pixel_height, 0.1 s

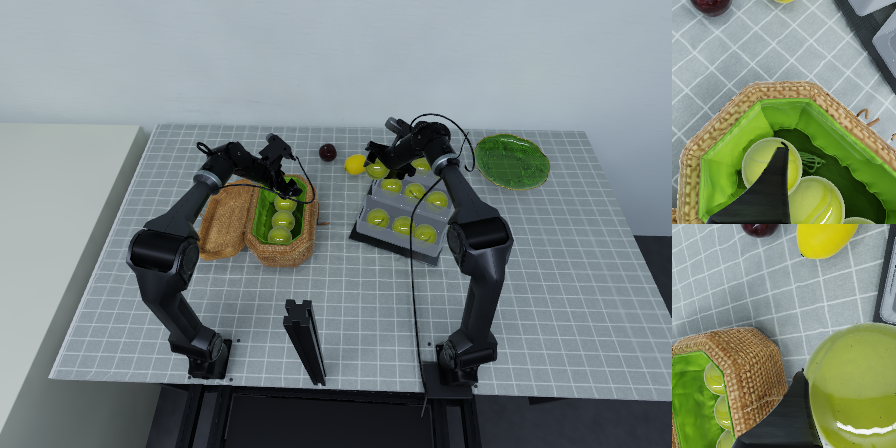R 106 738 624, -41 86 31, 84 49 -23, 62. L -133 746 581, 47 83 32, 65 -7 -76, 75. Camera 934, -1 86 52, 100 1 0

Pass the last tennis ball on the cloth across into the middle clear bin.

R403166174501516453468 L283191138489496541499
